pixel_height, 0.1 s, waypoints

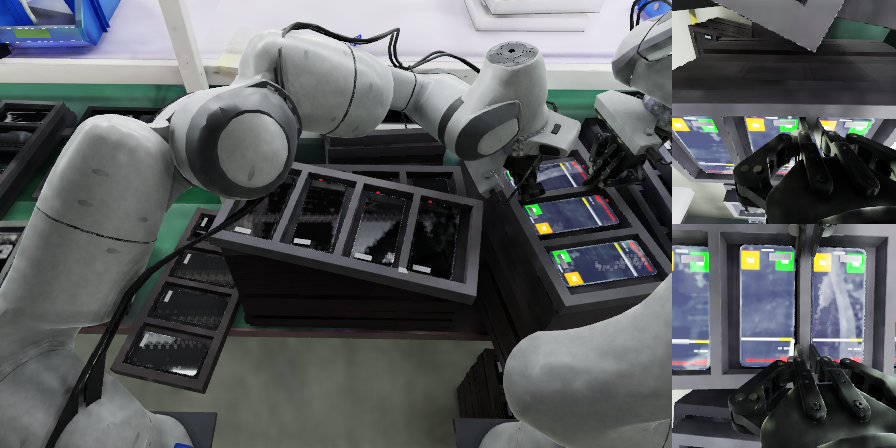R 521 636 603, -24 97 -3, -15 -1 99, 15. L 383 646 583, 38 92 4, -15 2 99, 15. Camera 991, 0 79 62, 100 0 0

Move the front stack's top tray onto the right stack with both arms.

R595187349500502497486 L528195346502500502486
